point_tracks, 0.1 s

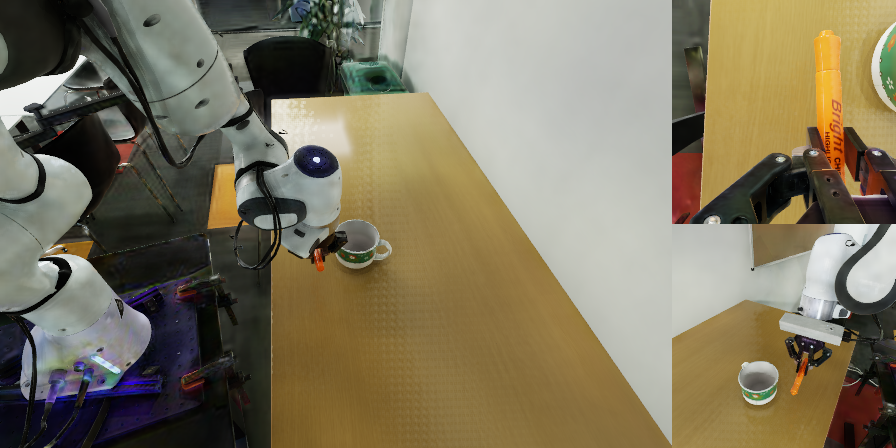R -45 79 832, -4 51 86, 98 -16 14, 18. Camera 761, 1 -70 -72
0: (317.1, 232.2, 0.730)
1: (309.6, 258.3, 0.830)
2: (325.1, 255.6, 0.835)

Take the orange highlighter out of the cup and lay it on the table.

0: (319.5, 252.0, 0.766)
1: (315.6, 269.0, 0.874)
2: (323.7, 268.5, 0.875)
